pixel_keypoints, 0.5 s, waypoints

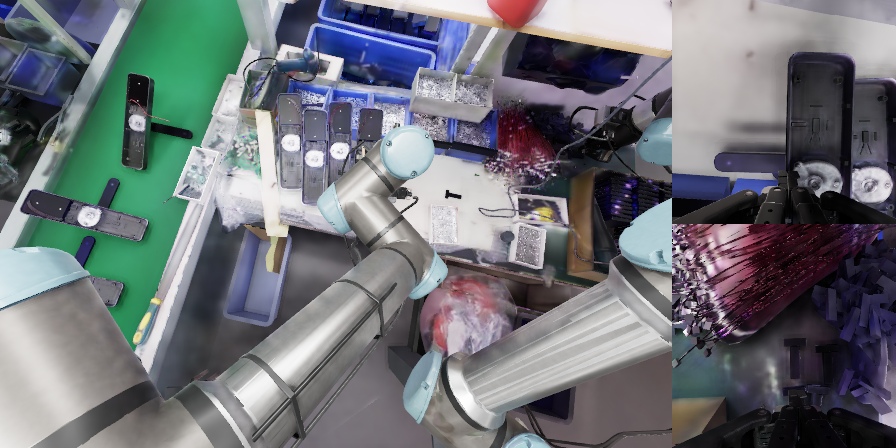R 682 -205 796, 0 15 99, 23 -96 15, 0. L 107 -158 711, 1 -18 98, -100 -9 -1, 3. Camera 746, 2 -24 -97

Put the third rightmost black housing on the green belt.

R789360487745394490746384489 L551400488541403490547404490
